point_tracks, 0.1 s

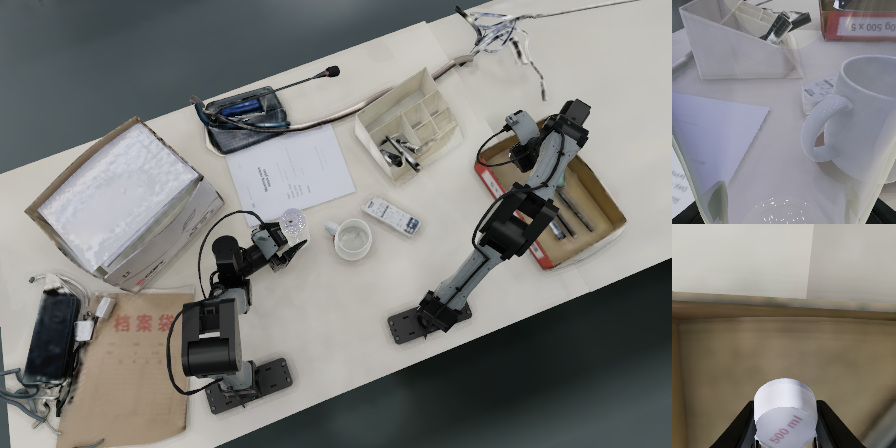R 455 -170 1327, -12 1 99, 85 -52 11, 29. L -99 22 1264, 79 -50 35, 59 79 -19, 58. Camera 1331, 0 -23 -97
0: (542.6, 148.3, 1.208)
1: (510.5, 160.6, 1.324)
2: (526.3, 150.8, 1.329)
10: (251.8, 259.8, 1.222)
11: (303.9, 246.2, 1.257)
12: (285.2, 220.3, 1.271)

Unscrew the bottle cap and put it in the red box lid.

0: (536.3, 156.1, 1.252)
1: (509.6, 165.0, 1.370)
2: (515.9, 161.3, 1.372)
10: (251.8, 261.3, 1.226)
11: (301.6, 244.9, 1.262)
12: (287.9, 225.7, 1.274)
